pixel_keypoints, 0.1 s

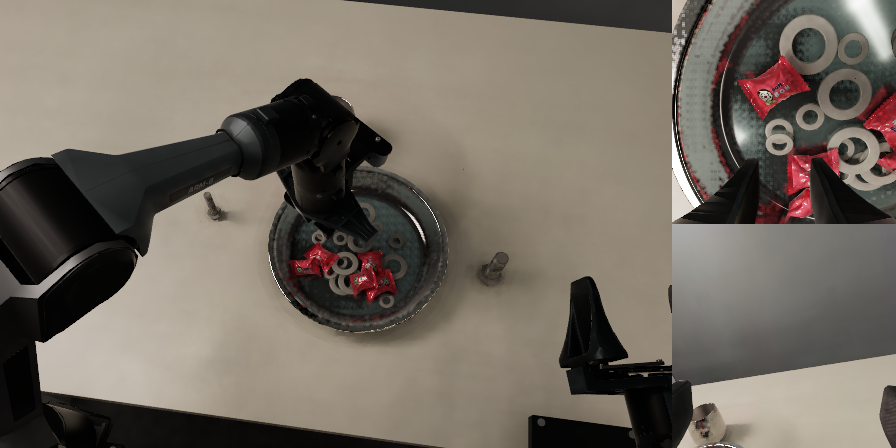R 261 62 514, -7 -92 38, 95 6 31, 100. L -18 -4 756, 0 42 91, 72 63 -29, 27. Camera 741, 0 -42 -91

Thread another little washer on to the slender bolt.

R838825499 L489429505500517504481480505
